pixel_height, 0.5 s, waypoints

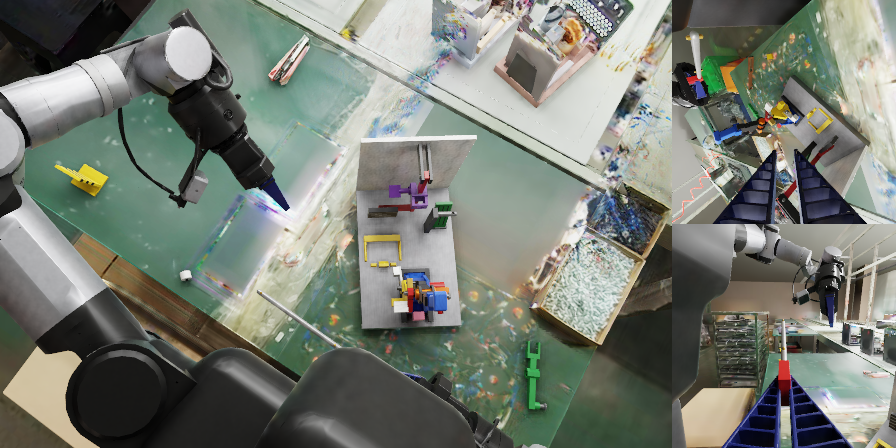R 60 861 11, -81 -21 55, 57 -4 82, 10. L -88 827 275, 45 73 -51, -38 67 63, 19. Camera 1130, 0 96 28, 100 0 0

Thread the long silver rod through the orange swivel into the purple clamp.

R395385244457519548490 L282204304500500500501
